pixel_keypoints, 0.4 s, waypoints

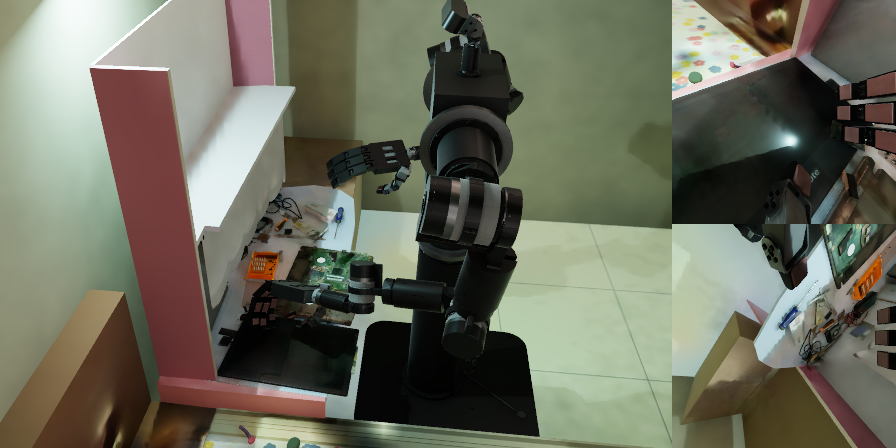R 121 -139 2299, -40 91 -13, -88 -34 33, 117, tips -36 86 166, 67 209 226, 63 236 201, 63 256 169. L -132 302 1895, 6 35 93, 98 -20 2, 88, tips -29 -94 161, 9 -184 188, -4 -212 168, -4 -230 138. Camera 1361, 0 -83 -56

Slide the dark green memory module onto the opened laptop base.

R546399500549451501517435499t501501499i500500500m500500500r500500500 L447639499471648497438655501t500500500i499500500m501500500r500500500
